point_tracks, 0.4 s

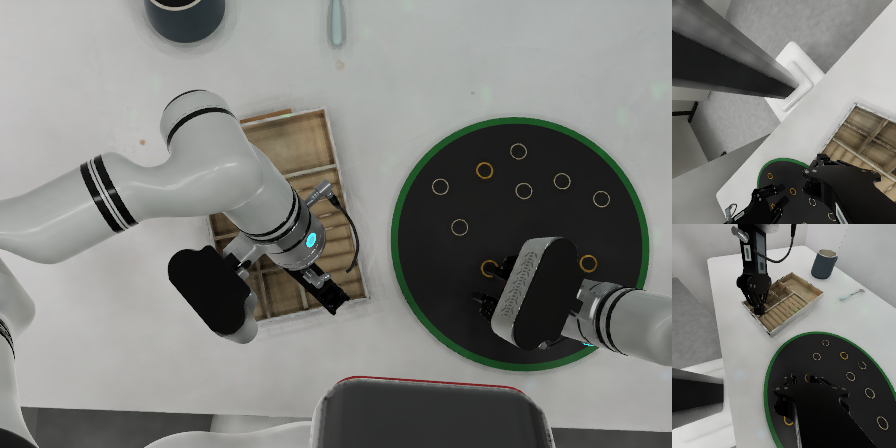R 165 66 1025, -40 -8 91, 46 -88 12, 24. L -2 76 998, 36 40 84, -61 -58 54, 1. Camera 1067, 0 -20 -98
0: (560.8, 304.2, 0.916)
1: (482.3, 304.7, 1.023)
2: (500.8, 267.6, 1.028)
10: (287.3, 253.9, 0.897)
11: (327.9, 291.5, 1.003)
12: (340.4, 304.1, 0.992)

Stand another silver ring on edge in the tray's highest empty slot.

0: (597.3, 261.9, 0.920)
1: (527.3, 272.3, 1.033)
2: (545.1, 236.3, 1.038)
10: (289.5, 238.7, 0.889)
11: (317.9, 270.2, 1.002)
12: (328.4, 284.6, 0.993)
